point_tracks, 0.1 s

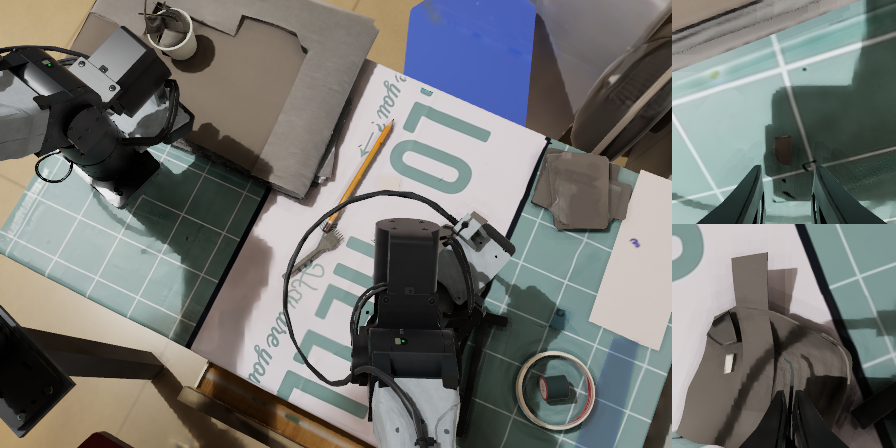R 125 61 792, 39 -21 90, 73 66 -16, 6. L -244 -52 838, 0 23 97, 74 66 -16, 26. Camera 826, 0 -23 -97
0: (417.3, 313.0, 0.684)
1: (438.6, 270.8, 0.794)
2: (456.1, 286.3, 0.790)
10: (97.1, 145.9, 0.721)
11: (144.1, 192.8, 0.834)
12: (117.4, 167.9, 0.841)

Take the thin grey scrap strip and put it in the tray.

0: (418.6, 314.8, 0.696)
1: (439.0, 273.5, 0.806)
2: (454.8, 287.1, 0.802)
10: (97.1, 145.3, 0.731)
11: (144.5, 192.0, 0.844)
12: (117.8, 166.7, 0.851)
